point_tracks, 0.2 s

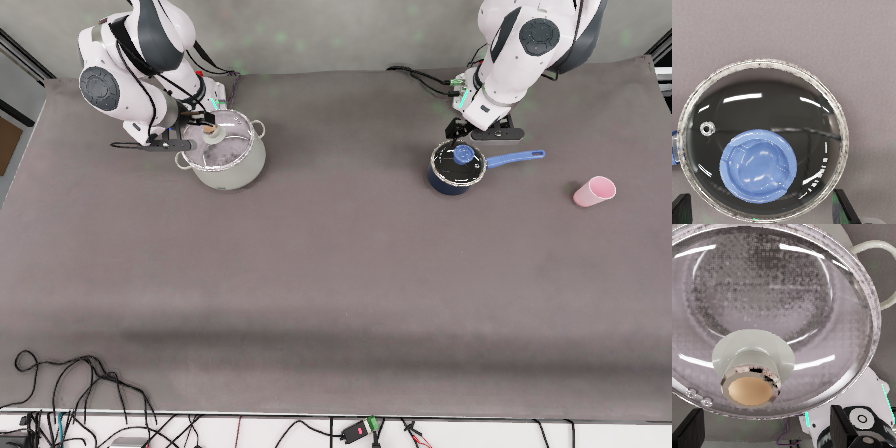R -402 -292 873, 4 -15 99, -100 1 4, 81. L 379 -234 869, 4 29 96, -100 1 4, 89. Camera 935, -4 -34 -94
0: (174.2, 115.2, 0.754)
1: (214.9, 123.2, 0.870)
2: (180.7, 124.2, 0.875)
10: (484.7, 117.2, 0.754)
11: (447.8, 143.7, 0.871)
12: (485.9, 142.9, 0.867)

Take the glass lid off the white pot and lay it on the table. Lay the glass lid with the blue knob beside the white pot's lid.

0: (173.9, 114.5, 0.754)
1: (214.7, 122.8, 0.870)
2: (180.7, 123.7, 0.875)
10: (484.7, 116.4, 0.754)
11: (447.8, 143.3, 0.871)
12: (485.9, 142.5, 0.867)
